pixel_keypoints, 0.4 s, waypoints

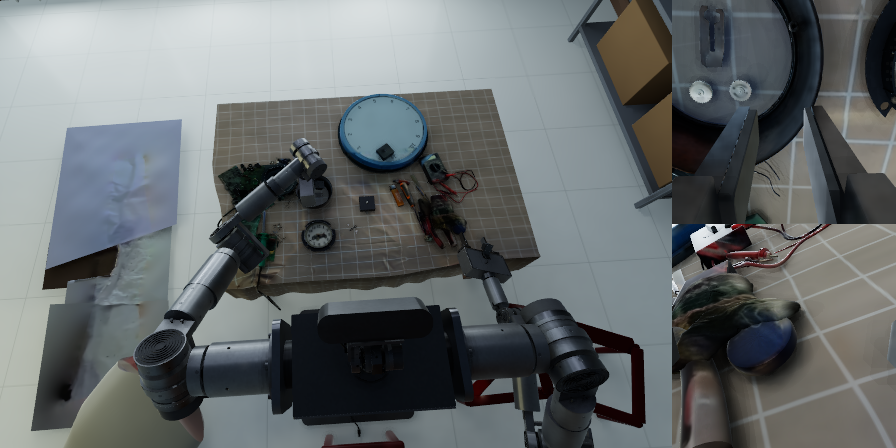R 467 50 1221, -4 -72 70, 94 21 27, 80. L -92 -97 1250, 2 37 93, 11 92 -37, 17. Camera 1213, -2 -37 -93

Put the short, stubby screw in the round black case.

R647564501623517501648526501 L445483480452509484450499480
